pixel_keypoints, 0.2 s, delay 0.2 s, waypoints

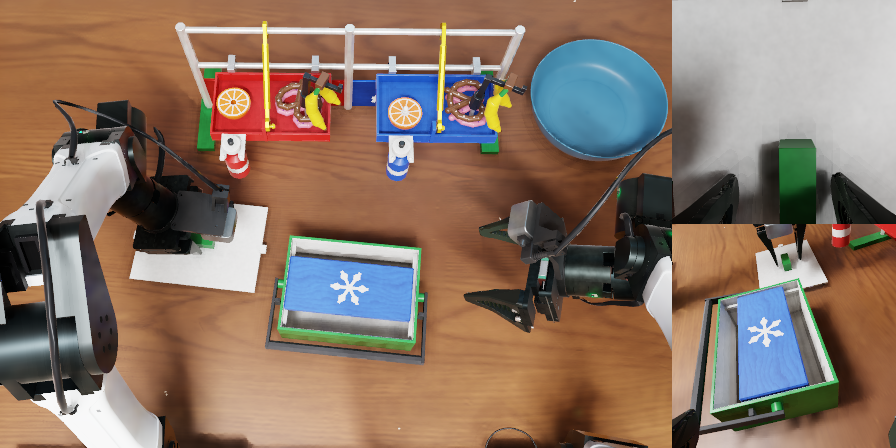R 174 49 772, -88 -3 48, 29 -82 49, 87. L -197 16 920, 34 34 88, -12 94 -32, 44. Camera 901, -1 -33 -94

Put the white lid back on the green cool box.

R754570500638619501654508498 L312471502358548502366491501
